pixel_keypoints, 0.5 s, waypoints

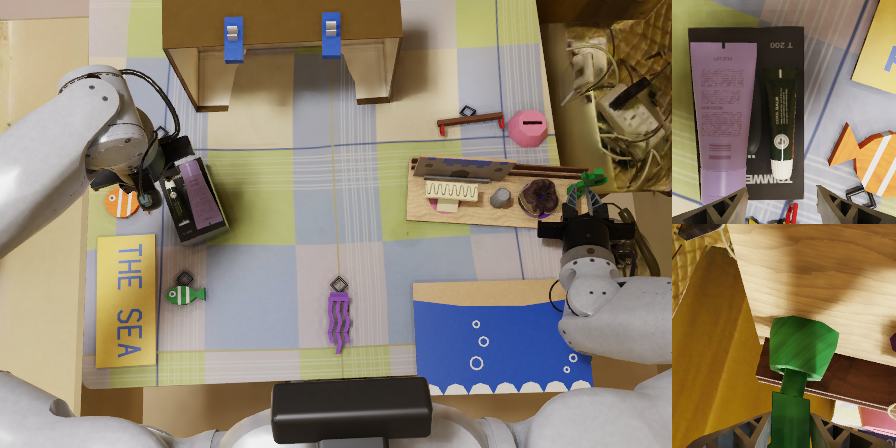R 400 -54 1106, 16 -73 66, -98 -1 22, 13. L -263 -67 994, 0 21 98, -93 36 -7, 26. Camera 1116, 0 -22 -98

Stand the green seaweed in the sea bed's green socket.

R750533501757450500729450502 L298394500309440500336425500
